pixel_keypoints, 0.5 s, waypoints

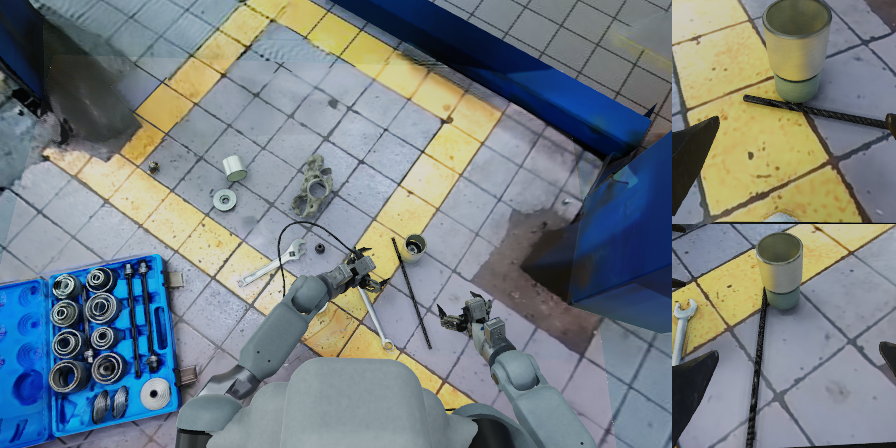R 325 204 1388, -27 -44 86, 94 -32 13, 101. L 133 116 1489, 69 -22 69, 51 82 -25, 101. Camera 1577, 1 -33 -94

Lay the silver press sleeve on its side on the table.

R639650500596622500637598500 L535569504576573496549521499
